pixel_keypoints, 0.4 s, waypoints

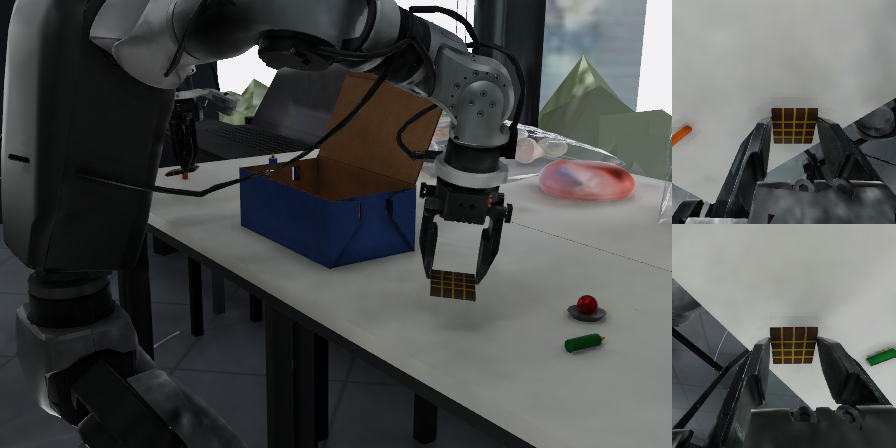R 113 44 832, -8 91 41, 99 12 -7, 41. L -224 -91 1321, 12 98 18, -1 18 -98, 41. Camera 326, 0 -96 -27

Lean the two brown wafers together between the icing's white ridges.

R588292593533421615576426635 L370251449393365430410365422
